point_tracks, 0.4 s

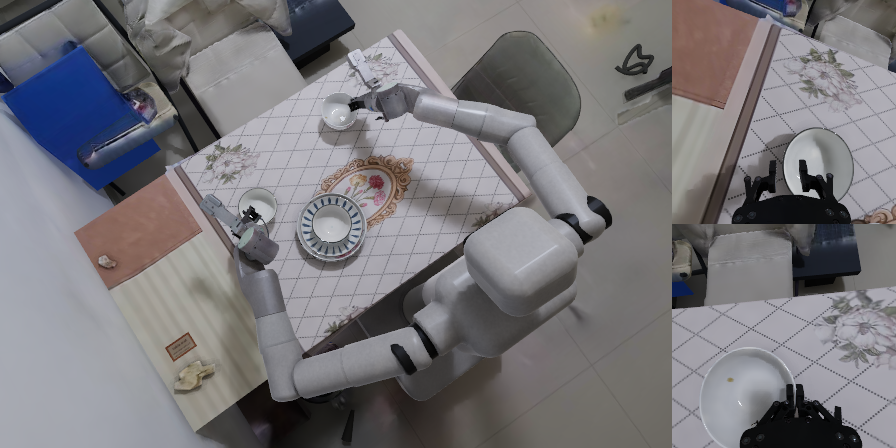R 58 -378 1531, -35 -23 91, 84 -50 20, 3. L -268 -15 1424, -33 -27 90, 60 -80 -2, 27. Camera 1497, 0 -21 -98
0: (371.3, 101.3, 1.422)
1: (351.8, 102.7, 1.529)
2: (358.2, 99.3, 1.534)
10: (249.7, 230.8, 1.316)
11: (247.2, 212.2, 1.424)
12: (237.3, 225.5, 1.424)

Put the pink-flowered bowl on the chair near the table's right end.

0: (372.4, 100.7, 1.426)
1: (353.6, 101.6, 1.533)
2: (359.1, 98.8, 1.537)
10: (251.4, 231.1, 1.315)
11: (249.3, 212.2, 1.423)
12: (238.9, 225.3, 1.424)
